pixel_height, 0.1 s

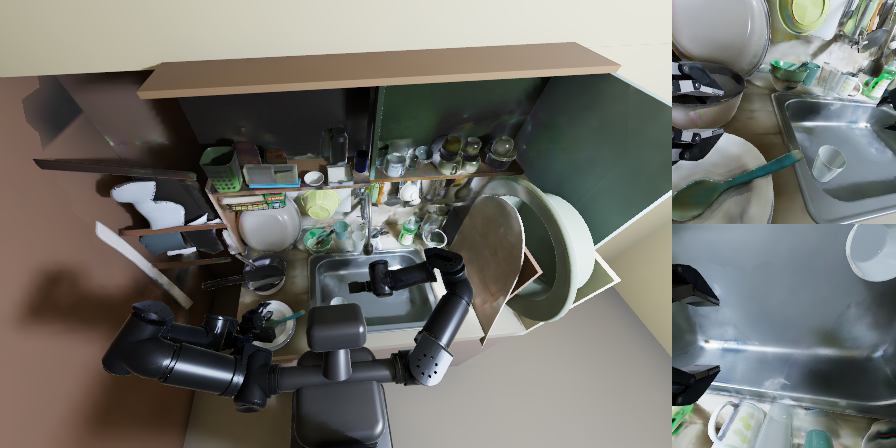R 173 1152 576, 6 83 55, -13 -54 83, 62. L -297 1051 399, 35 56 75, 10 78 -62, 35. Camera 1343, -1 78 63, 100 1 0

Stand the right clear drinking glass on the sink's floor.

R375280192500500500501 L266309292500499501499
